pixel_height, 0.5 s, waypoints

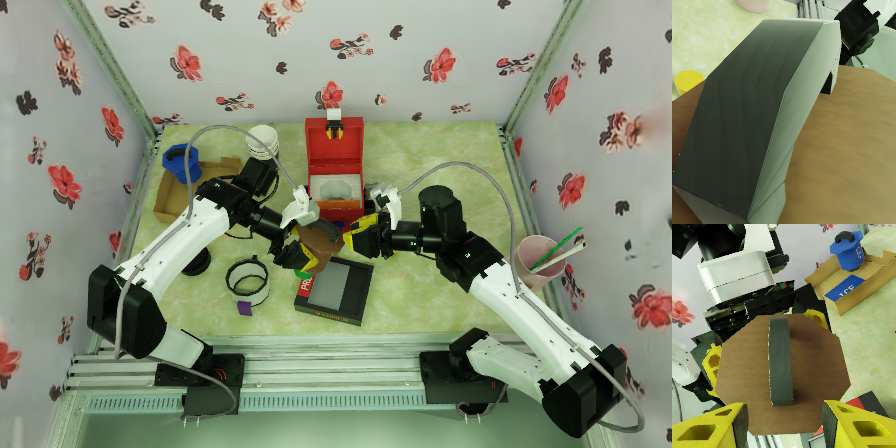R 26 688 369, -92 30 24, 37 50 78, 37. L -52 750 364, 80 55 -22, 0 -37 -93, 78. Camera 985, -1 87 49, 100 1 0

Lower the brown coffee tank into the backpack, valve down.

R333227292505501503499 L314248236500500500458
